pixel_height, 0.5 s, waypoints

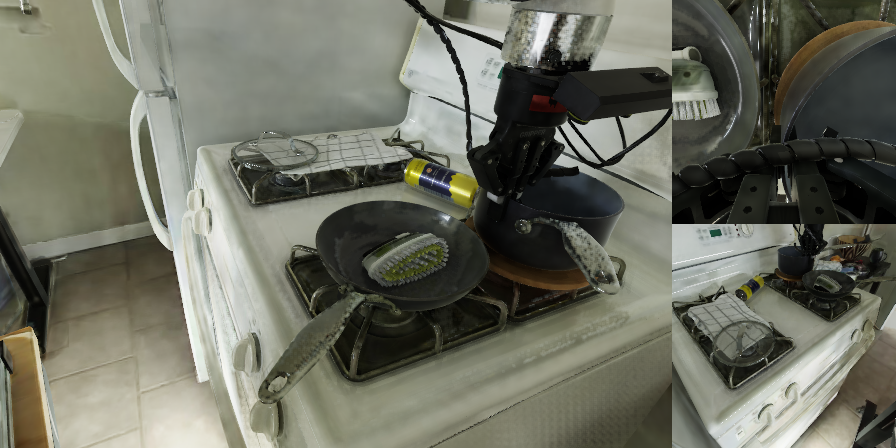R 213 235 428, -1 100 1, 90 0 44, 7. Camera 354, 2 53 85, 100 -4 0

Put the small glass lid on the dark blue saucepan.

R509154188499499499523
